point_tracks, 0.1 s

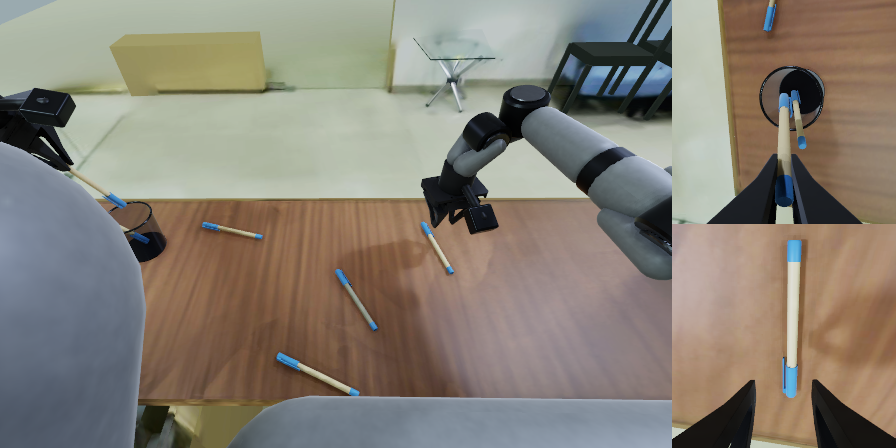R 214 -7 662, 1 69 73, -97 18 -16, 35. L -421 -93 511, 25 47 85, -1 87 -48, 8. Base. Camera 538, 0 -70 -72
0: (459.0, 172.1, 0.575)
1: (456.0, 217.8, 0.666)
2: (430.5, 222.8, 0.657)
10: (-29.9, 102.2, 0.409)
11: (58.3, 170.6, 0.504)
12: (65.9, 156.2, 0.517)
base: (0.000, 0.000, 0.000)

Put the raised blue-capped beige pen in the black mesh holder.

0: (452.3, 188.9, 0.601)
1: (450.8, 231.4, 0.691)
2: (425.9, 236.5, 0.682)
10: (-2.9, 133.7, 0.439)
11: (76.3, 191.0, 0.535)
12: (81.1, 181.0, 0.545)
